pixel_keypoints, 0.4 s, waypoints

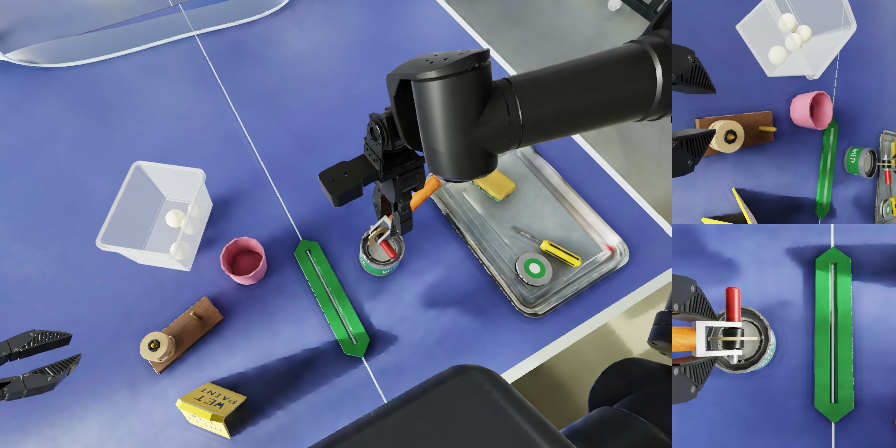R 102 -2 689, 8 54 84, -48 -72 50, 33. L -419 198 577, 56 -9 83, 62 71 -34, 34. Camera 756, 0 -43 -90

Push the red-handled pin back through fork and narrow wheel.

R521418482530480504521473476 L133742500240714499226667501
